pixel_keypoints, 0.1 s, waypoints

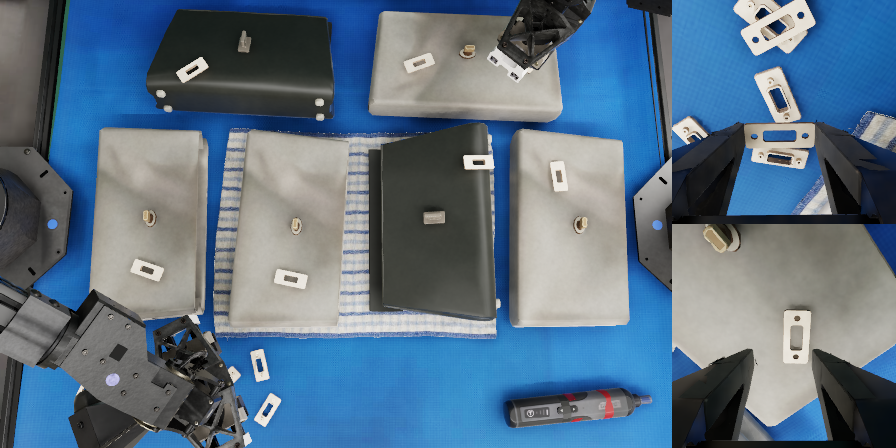R 239 -220 752, -3 17 98, 65 -74 15, 30. L -142 191 711, 1 21 98, -44 -88 19, 36. Camera 778, -1 -21 -98

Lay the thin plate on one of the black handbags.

R735243406646308406665250411 L324633418383647420403692399
